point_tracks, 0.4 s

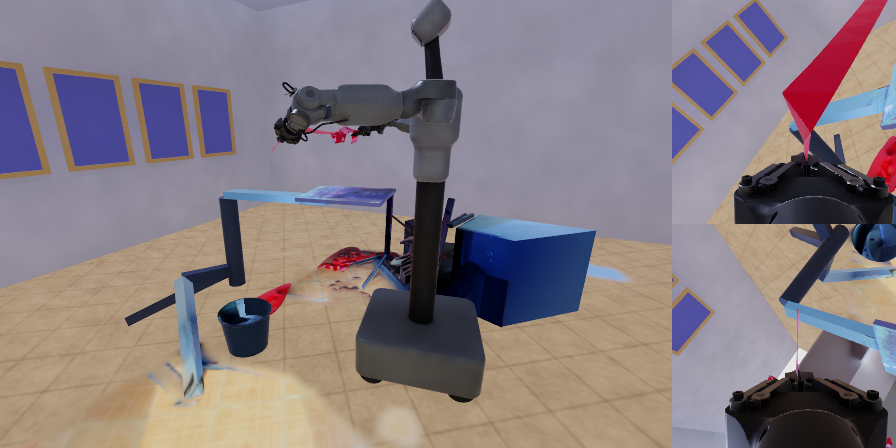R 98 -545 1983, -85 43 -30, 52 73 -44, 2. L -198 -288 1116, -44 6 89, 77 53 35, 2. Camera 311, -2 -96 -29
0: (368.1, 128.7, 2.019)
1: (351.0, 134.2, 1.988)
2: (353.0, 136.4, 1.978)
10: (289.8, 129.7, 1.009)
11: (281.6, 142.7, 1.120)
12: (276.2, 138.7, 1.113)

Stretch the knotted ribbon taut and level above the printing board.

0: (368.1, 128.8, 2.020)
1: (351.2, 134.4, 1.988)
2: (353.0, 136.4, 1.979)
10: (289.6, 129.4, 1.008)
11: (281.1, 142.2, 1.119)
12: (276.3, 138.6, 1.112)
